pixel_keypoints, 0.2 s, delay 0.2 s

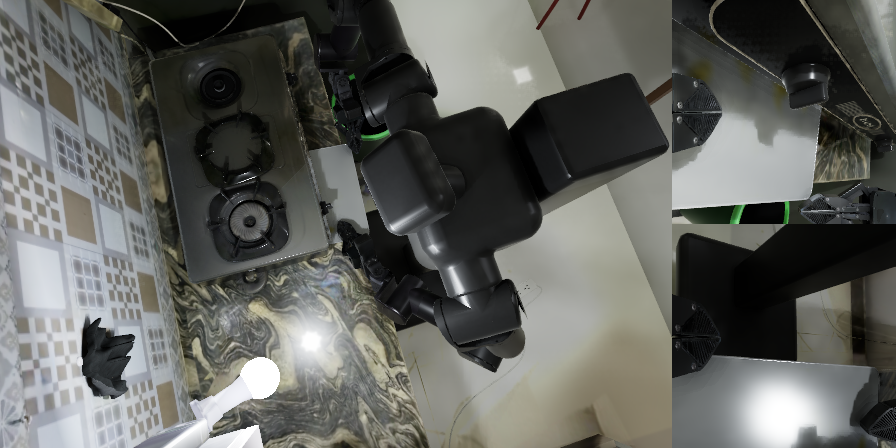R 68 -255 1478, 23 76 61, -95 32 -3, 0. L 18 5 1406, -44 -63 64, 87 -47 15, 0. Camera 1394, 0 -22 -97

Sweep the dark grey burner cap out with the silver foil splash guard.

R507340501517387501511390500 L524540505510501507505506507
